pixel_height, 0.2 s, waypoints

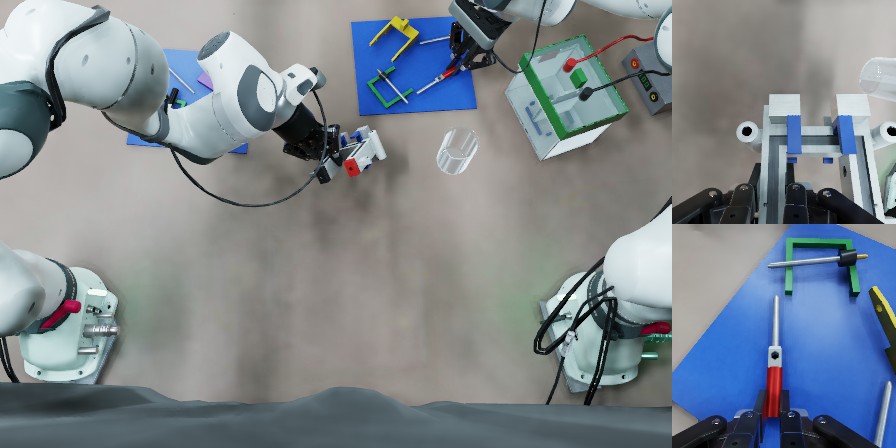R 284 1125 719, -37 89 -25, -57 -1 82, 14. L 1 1055 457, 56 80 -23, 82 -57 -2, 21. Camera 1146, 1 96 29, 100 -1 0

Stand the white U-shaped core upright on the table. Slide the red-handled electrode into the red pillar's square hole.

R455068020500500500486 L330161099490477509479
